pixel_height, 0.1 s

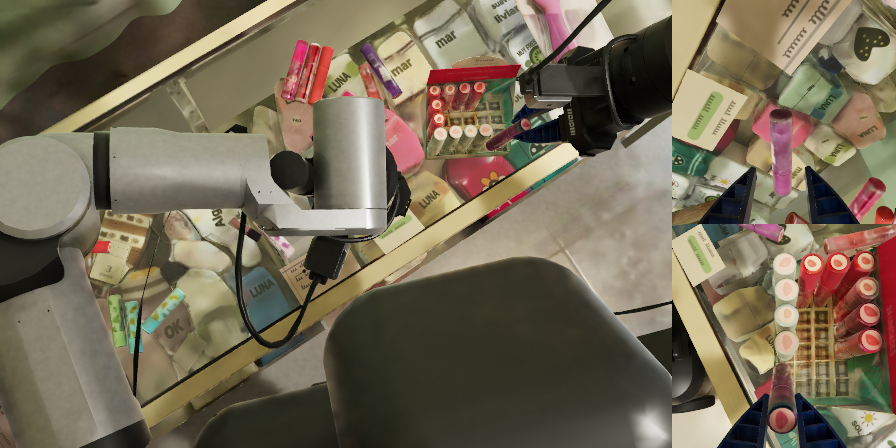R 235 853 285, -52 86 -3, -7 -1 100, 16. L 31 897 216, 6 98 17, -94 0 34, 31. Camera 950, 0 98 19, 100 0 0

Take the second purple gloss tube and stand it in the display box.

R523129091500500500484 L361190047500501500501
